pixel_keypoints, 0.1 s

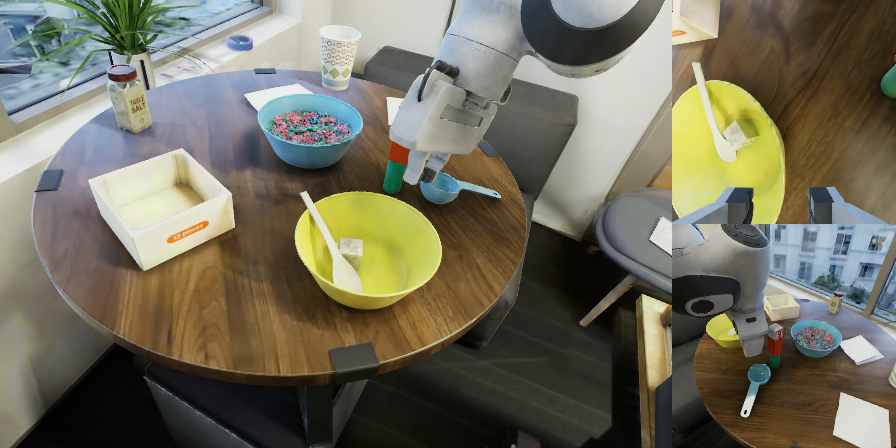R 108 -63 535, -36 86 36, 56 -11 82, 31. Camera 410, 9 -74 -67

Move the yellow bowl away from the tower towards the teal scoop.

R627292500574432496592431503
